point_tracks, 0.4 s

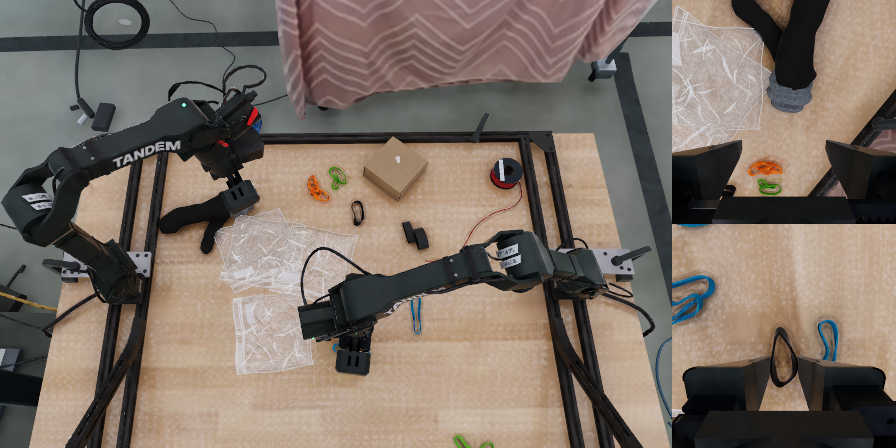R 41 215 1008, 0 39 92, -12 92 -38, 24. L -202 -90 1012, 13 28 95, -46 -83 30, 79. Camera 1043, 0 -38 -92
0: (359.0, 317.8, 0.897)
1: (357.4, 319.9, 1.016)
2: (355.2, 341.5, 0.999)
10: (215.1, 155.7, 0.898)
11: (226.7, 160.2, 1.027)
12: (246.3, 199.8, 0.997)

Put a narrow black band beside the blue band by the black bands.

0: (359.1, 319.0, 0.908)
1: (358.0, 317.2, 1.030)
2: (355.0, 346.1, 1.007)
10: (215.0, 155.5, 0.898)
11: (226.5, 160.0, 1.027)
12: (246.3, 199.9, 0.997)
